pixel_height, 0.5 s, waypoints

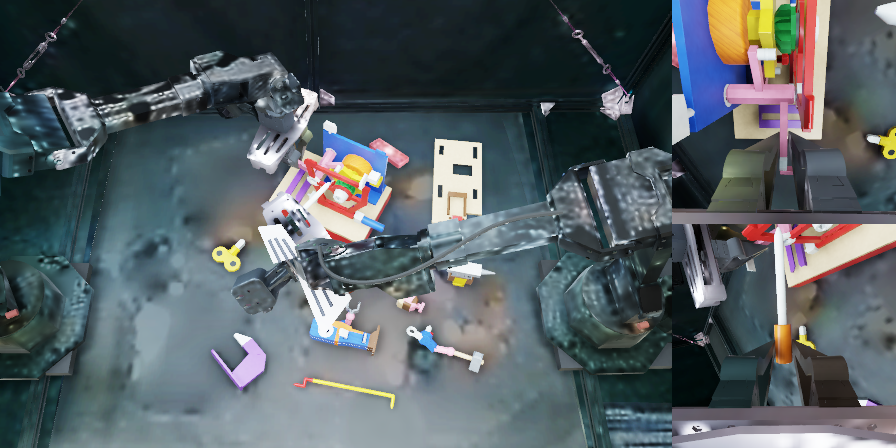R -64 785 390, -37 72 58, 52 69 -51, 15. L -62 851 551, 8 100 -2, -46 2 -89, 6. Camera 961, 1 89 45, 100 -1 0

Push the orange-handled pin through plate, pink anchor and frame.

R276243123509478498485 L295161111500500500497
